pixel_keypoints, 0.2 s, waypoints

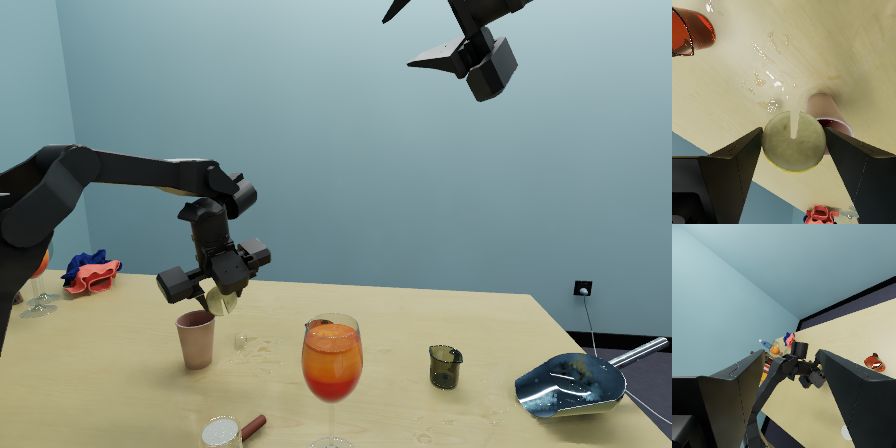R 77 -211 412, -60 4 80, 59 70 40, 50. L -210 137 670, -4 85 52, -77 31 -56, 57. Camera 413, 0 -98 -20

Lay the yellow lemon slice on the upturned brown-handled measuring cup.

R669138500552184502582261498 L377534465374631472407597476
